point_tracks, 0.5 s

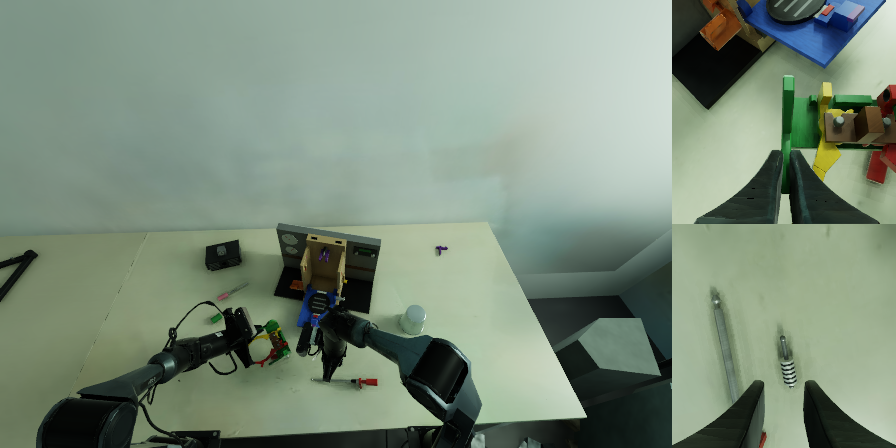R -7 374 831, -2 69 72, 24 -70 68, 24. L -227 307 853, 50 7 87, 50 80 -35, 6. Camera 936, 1 -66 -75
0: (334.4, 339.7, 0.744)
1: (331.7, 365.2, 0.816)
2: (335.5, 349.4, 0.846)
10: (223.1, 341.9, 0.749)
11: (259.3, 334.5, 0.849)
12: (255.7, 326.3, 0.858)

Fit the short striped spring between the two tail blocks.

0: (337.4, 342.8, 0.741)
1: (336.2, 366.6, 0.816)
2: (337.6, 349.8, 0.846)
10: (223.2, 341.7, 0.749)
11: (258.9, 333.5, 0.850)
12: (256.1, 327.1, 0.857)
